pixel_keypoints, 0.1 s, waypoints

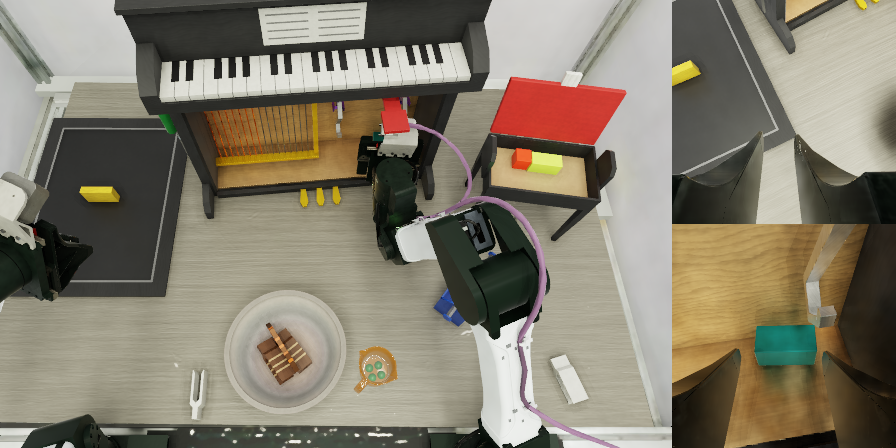R 96 -155 929, 4 -85 53, 100 6 2, 64. L -343 28 623, 35 -49 80, 91 38 -16, 26. Camera 826, 2 -43 -90

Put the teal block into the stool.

R552442509531370510570372508 L160616500258542500228521501
